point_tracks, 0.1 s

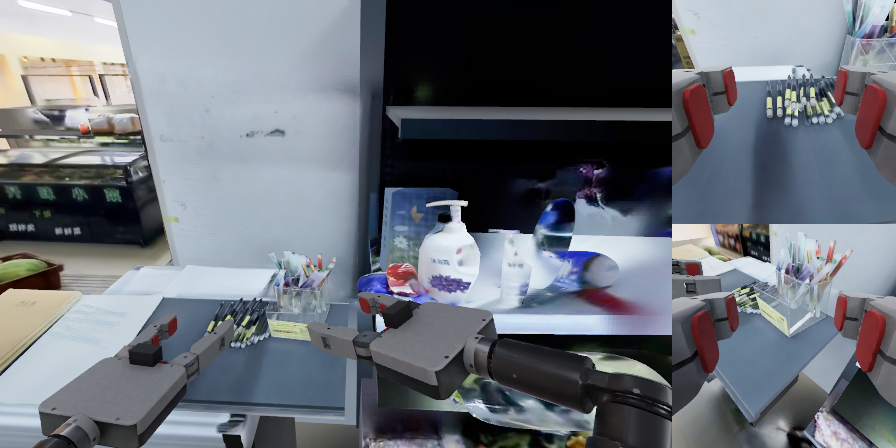R 8 173 599, -61 6 79, 76 -27 60, 106. L -280 208 656, 13 -19 97, 99 10 -11, 106. Base. Camera 546, 0 -91 -41
0: (387.4, 329.6, 0.504)
1: (313.5, 332.2, 0.562)
2: (364.1, 302.6, 0.637)
10: (160.7, 361.1, 0.539)
11: (228.8, 329.6, 0.649)
12: (171.0, 321.3, 0.663)
base: (0.000, 0.000, 0.000)

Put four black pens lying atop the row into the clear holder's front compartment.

0: (387.3, 329.4, 0.504)
1: (313.5, 332.2, 0.562)
2: (364.1, 302.6, 0.637)
10: (160.7, 361.1, 0.539)
11: (228.8, 329.7, 0.649)
12: (171.1, 321.3, 0.663)
base: (0.009, -0.005, -0.001)
